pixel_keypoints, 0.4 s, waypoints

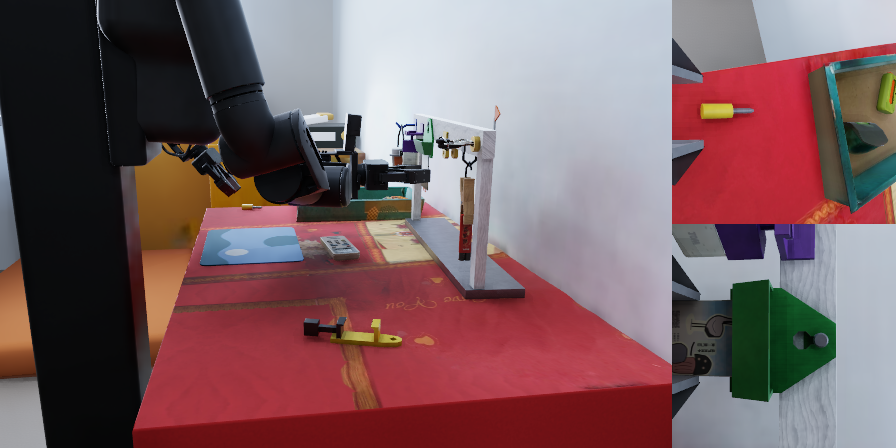R 180 -106 1175, 100 -3 8, 8 24 -97, 55. L -283 -96 1526, 64 76 12, -10 24 -97, 44. Camera 334, 0 -97 -24

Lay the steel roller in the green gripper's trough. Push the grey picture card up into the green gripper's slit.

R530413496583409493590416498 L367397500394451503400445498
